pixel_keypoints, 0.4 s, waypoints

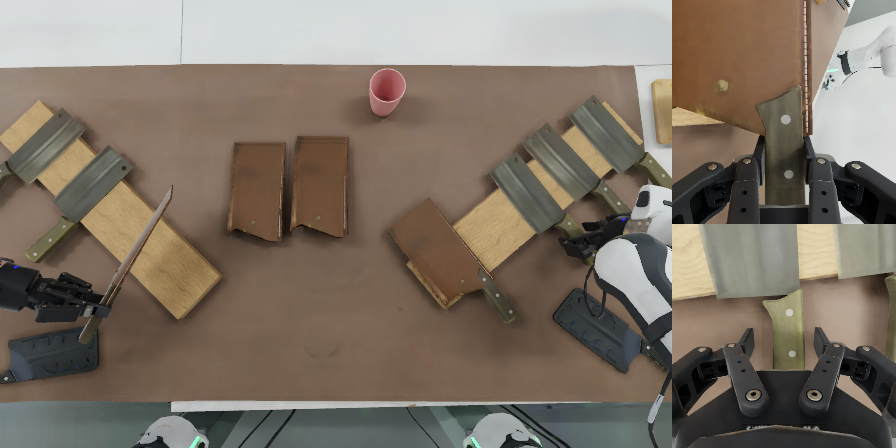R 533 24 818, -9 0 100, 86 -51 8, 64. L -434 154 686, 81 34 47, 37 33 -87, 32. Camera 860, 0 -12 -99

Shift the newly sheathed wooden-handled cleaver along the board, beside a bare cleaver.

R780518513722529512750503510 L211596553276639582276630539
